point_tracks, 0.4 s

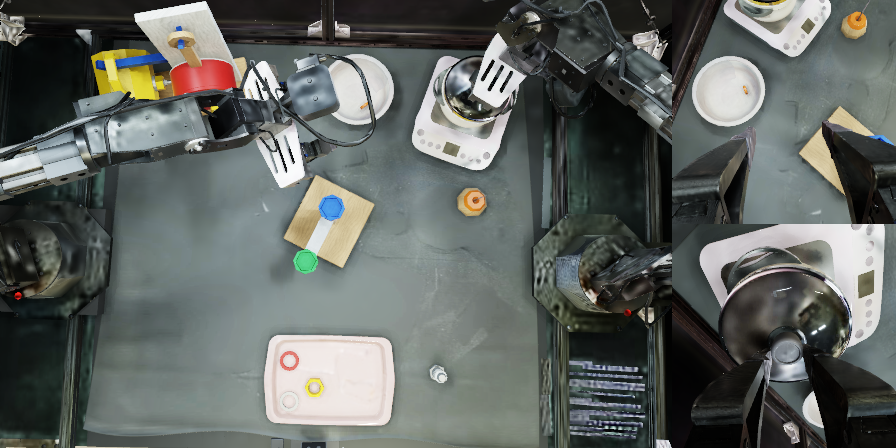R 237 -231 762, -1 7 100, -52 85 -7, 23. L -19 -135 660, 61 -14 78, 32 94 -8, 53. Camera 860, 1 -9 -100
0: (510.7, 48.4, 0.643)
1: (489.1, 70.1, 0.764)
2: (475.7, 92.4, 0.761)
10: (258.7, 126.2, 0.567)
11: (330.5, 152.0, 0.657)
12: (313.8, 103.7, 0.663)

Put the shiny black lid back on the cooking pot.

0: (509.6, 49.7, 0.646)
1: (484.9, 77.3, 0.766)
2: (478.6, 87.8, 0.765)
10: (258.7, 126.1, 0.567)
11: (330.7, 152.0, 0.657)
12: (313.8, 103.4, 0.663)
